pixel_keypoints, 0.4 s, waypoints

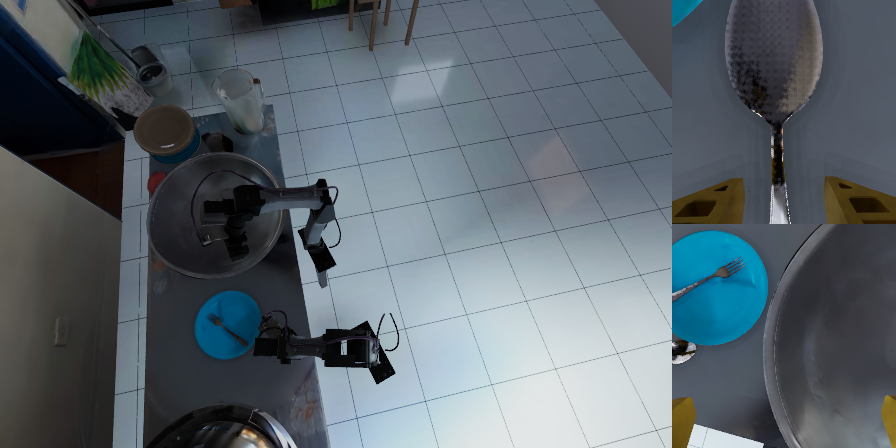R -346 62 1031, -43 54 72, -47 -82 33, 93. L -204 425 1210, -22 12 97, 71 -66 25, 36. Camera 1302, 0 -38 -93

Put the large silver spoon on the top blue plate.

R401498500 L448678516452658516439678513
